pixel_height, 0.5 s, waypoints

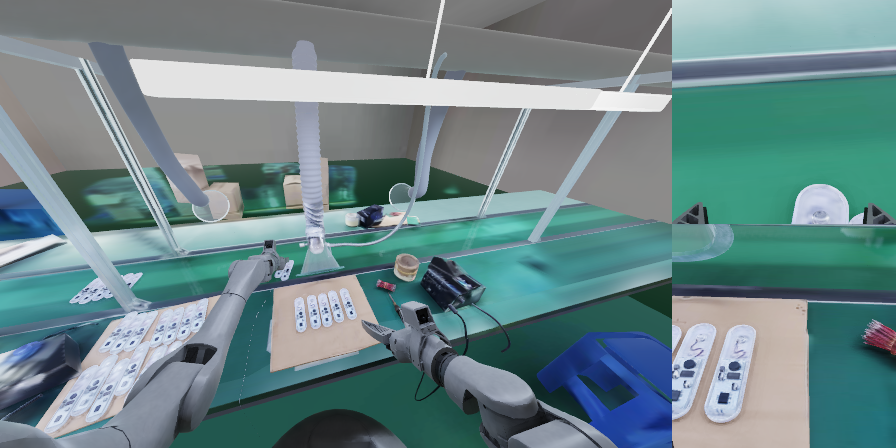R 150 534 360, -25 57 79, 95 0 31, 119. L -280 620 725, -12 59 80, 99 1 14, 82. Base. Camera 641, 1 49 87, 100 -1 0

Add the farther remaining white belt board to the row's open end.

R383318107500500500501 L280259000501500500502
